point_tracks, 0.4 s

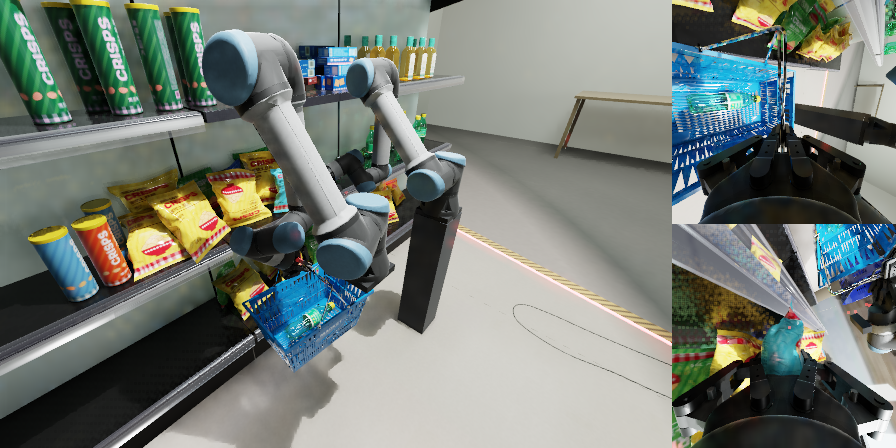R -150 -129 1186, -83 54 -16, 32 22 -92, 49. L -99 146 989, 53 36 77, 52 -85 5, 6. Camera 1207, 0 -86 -51
0: (323.9, 177.4, 1.206)
1: (297.7, 191.4, 1.218)
2: (301.1, 193.4, 1.154)
10: (283.4, 257.3, 0.896)
11: (308.8, 263.6, 0.989)
12: (304.9, 270.2, 0.988)

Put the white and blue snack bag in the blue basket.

0: (326.4, 172.4, 1.186)
1: (299.7, 186.6, 1.198)
2: (303.3, 188.4, 1.135)
10: (283.4, 257.2, 0.896)
11: (308.4, 264.3, 0.989)
12: (305.3, 269.4, 0.988)
